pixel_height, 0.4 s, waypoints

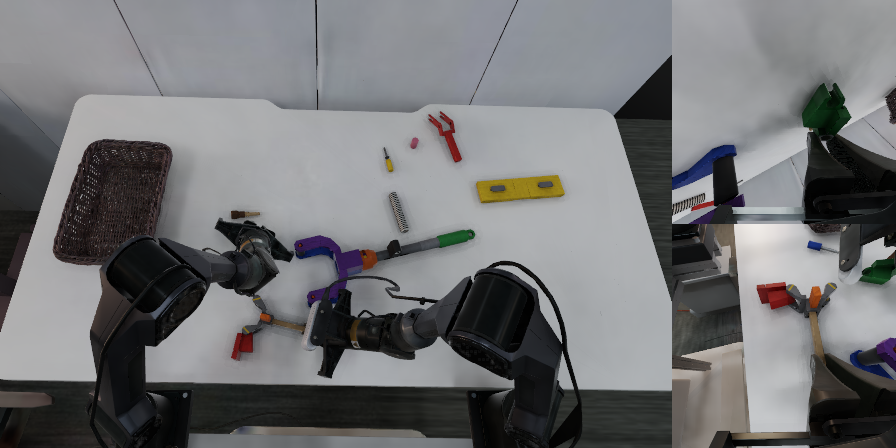R -29 879 162, -69 71 16, 24 1 97, 9. L -151 864 374, -14 73 66, -87 -41 27, 17. Camera 903, 2 91 41, 100 -3 0

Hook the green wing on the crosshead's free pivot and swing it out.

R310330025500500500491 L258230074489527496483
